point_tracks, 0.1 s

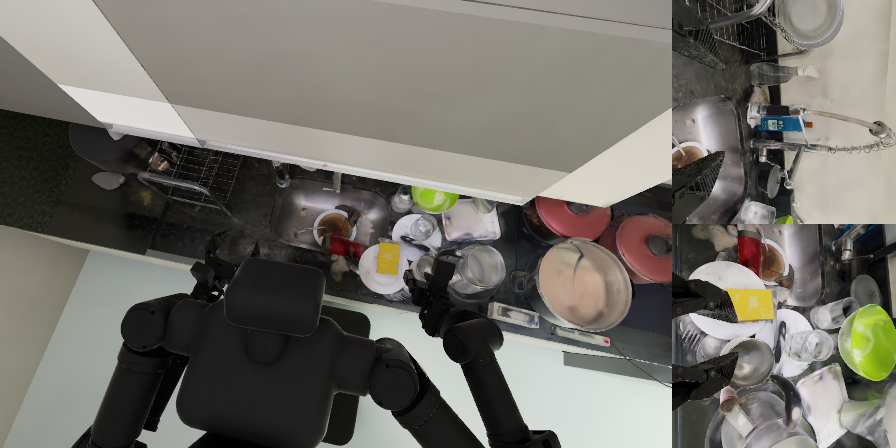R 259 156 1022, 6 -27 96, 98 22 1, 40. L -275 24 997, 36 -79 49, 93 36 -11, 95. Camera 1340, 0 -30 -95
0: (426.3, 291.5, 0.907)
1: (408.9, 271.4, 1.022)
2: (427.5, 275.5, 1.022)
10: (225.7, 265.1, 0.938)
11: (263.2, 238.5, 0.991)
12: (229.8, 225.1, 1.004)

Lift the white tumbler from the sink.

0: (428.4, 289.7, 0.907)
1: (411.5, 270.8, 1.023)
2: (428.7, 274.6, 1.023)
